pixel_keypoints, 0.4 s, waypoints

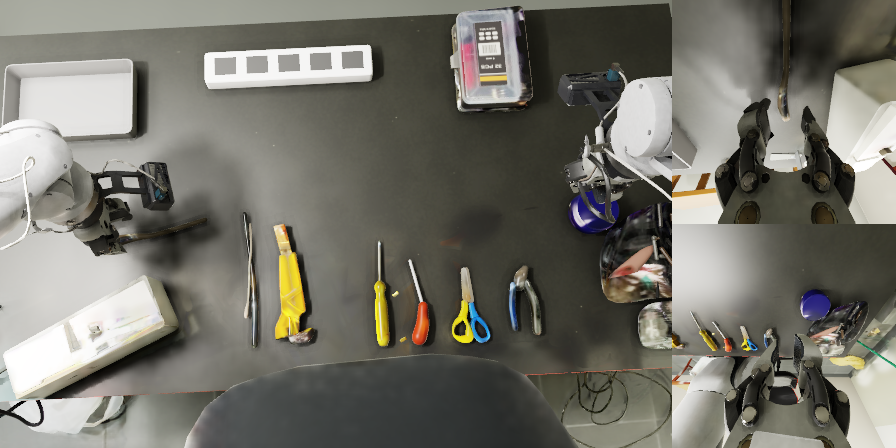R 340 -54 831, 0 20 98, 100 -8 2, 20. L -340 19 938, 5 32 94, 30 90 -32, 40. Camera 969, 0 -20 -98

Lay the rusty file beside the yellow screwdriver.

R787400500731443500763439500 L254486532290548529284502527
